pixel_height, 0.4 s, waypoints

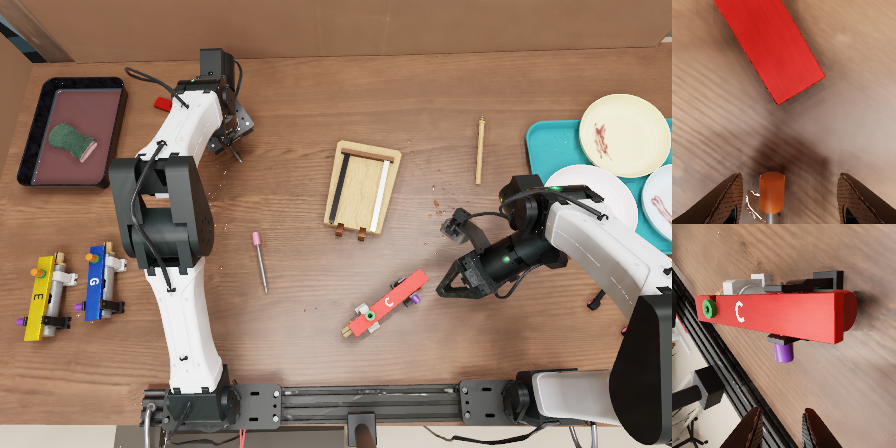R 168 693 121, -64 71 -29, 60 70 38, 20. L -254 773 469, -19 94 28, 80 -2 60, 45. Camera 795, -2 95 32, 100 3 0

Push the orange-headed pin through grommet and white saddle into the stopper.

R446289101500500500499 L227140015499498500499
